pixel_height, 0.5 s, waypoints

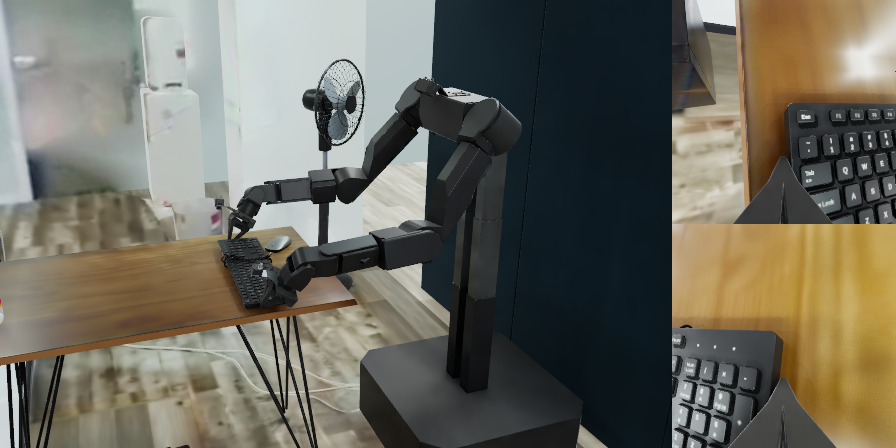R -338 772 1958, -43 76 -49, -40 33 86, 0. L -187 782 1527, -64 76 11, -22 -32 92, 0. Camera 795, 0 34 94, 100 0 0

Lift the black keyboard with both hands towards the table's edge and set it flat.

R234241034501499500500 L262296025500501500500
